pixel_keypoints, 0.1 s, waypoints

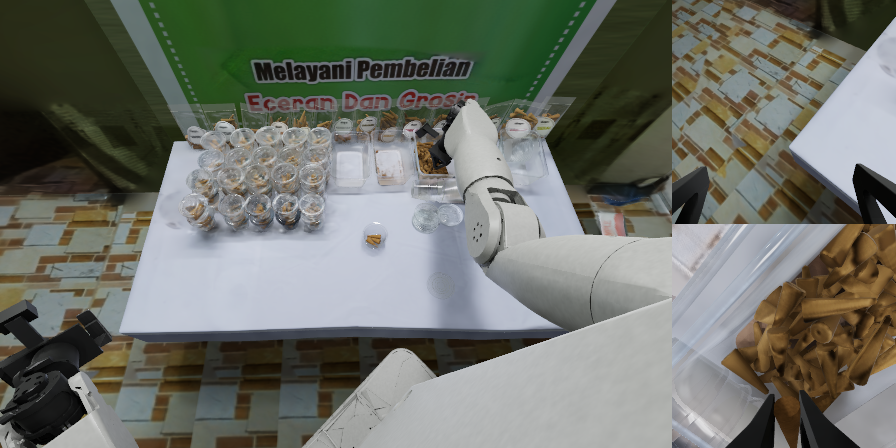R 328 -191 1070, -6 44 89, 69 -63 36, 15. L -487 196 586, -58 -17 80, 75 -50 44, 89. Base. Head -43 60. Camera 912, -1 -49 -87

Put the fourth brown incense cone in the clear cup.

R617361472602403476606396473 L221717500257638498193694502 B500500500 E500500
